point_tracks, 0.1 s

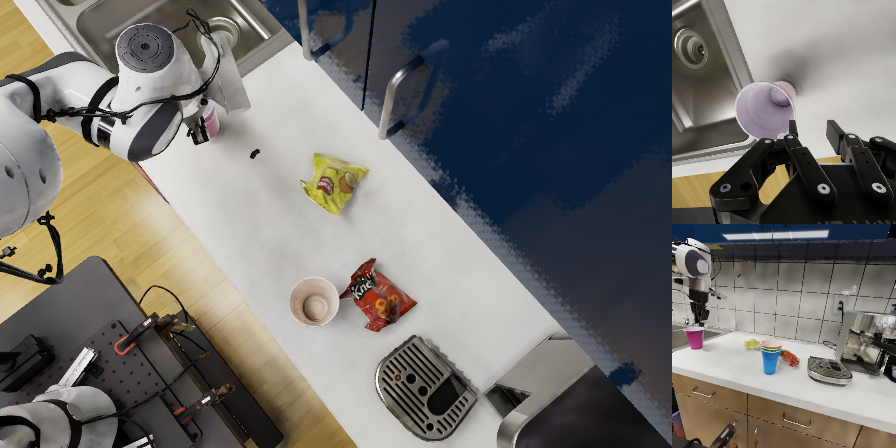R -271 -203 950, -9 5 99, 36 93 -2, 37. Camera 1029, 0 -26 -96
0: (184.2, 101.4, 0.831)
1: (192.4, 106.6, 0.951)
2: (202.8, 133.7, 0.950)

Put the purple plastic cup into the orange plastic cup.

0: (185.5, 95.8, 0.836)
1: (193.8, 103.2, 0.956)
2: (204.0, 129.4, 0.954)
